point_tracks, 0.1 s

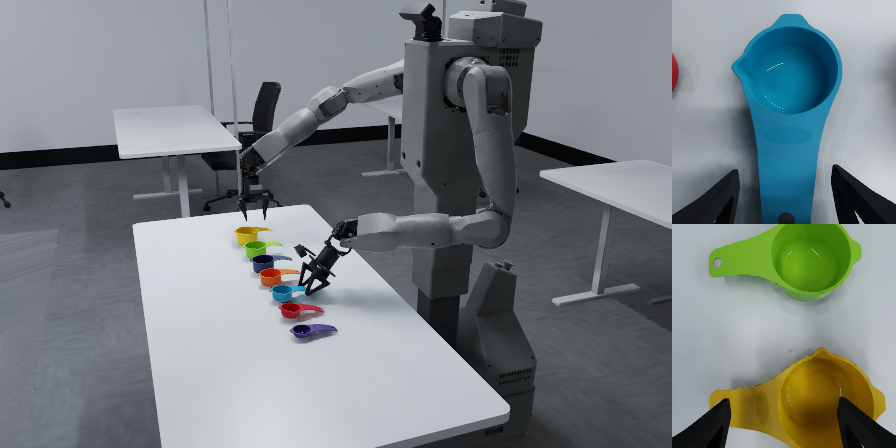R -301 -25 2313, 13 98 -14, -96 9 -27, 66. L -96 198 1921, -60 80 2, -36 -29 88, 57. Base. Camera 873, 0 -94 -34
0: (251.8, 186.2, 2.330)
1: (266.8, 216.4, 2.325)
2: (244.0, 218.5, 2.302)
10: (328.3, 257.0, 1.919)
11: (301.2, 283.3, 1.955)
12: (309.2, 292.8, 1.887)
base: (0.000, 0.000, 0.000)

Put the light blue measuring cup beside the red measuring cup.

0: (251.7, 186.2, 2.330)
1: (266.9, 216.4, 2.325)
2: (243.9, 218.5, 2.302)
10: (327.8, 250.4, 1.907)
11: (300.2, 276.6, 1.944)
12: (308.5, 286.4, 1.876)
